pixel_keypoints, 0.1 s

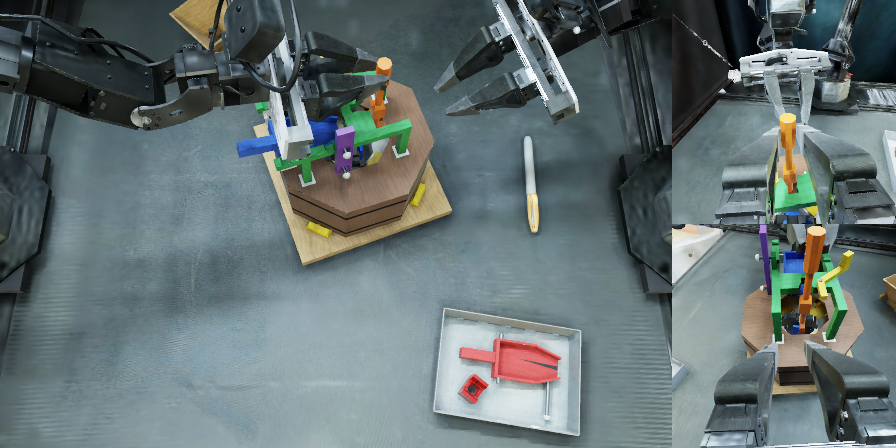R 122 -136 622, -86 42 30, -32 -89 32, 23. L 36 -149 574, 97 -16 18, 22 92 -33, 13. Camera 722, 0 -33 -94

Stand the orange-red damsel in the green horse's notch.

R721226500622338499604284501 L416309516536302523531278515
